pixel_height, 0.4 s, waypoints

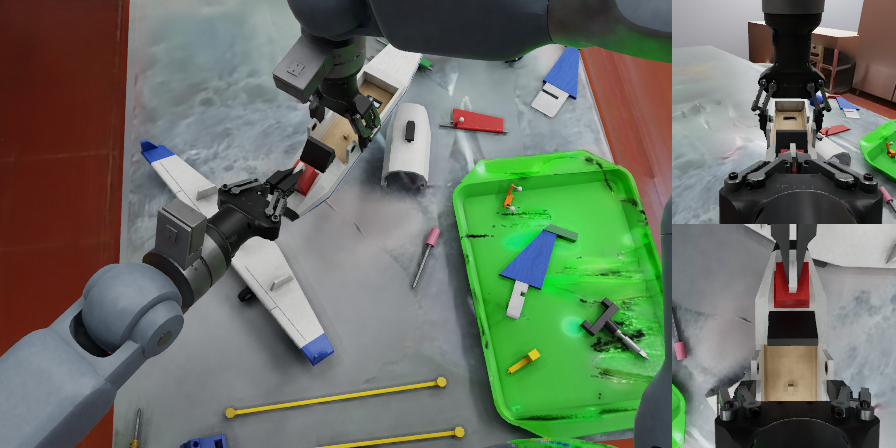R 10 783 490, 5 100 1, -82 4 57, 72. L -53 732 402, 53 39 76, 83 -3 -56, 6. Camera 900, 0 91 41, 100 0 0

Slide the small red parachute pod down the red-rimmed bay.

R341138119499500501459 L297179151499499501494
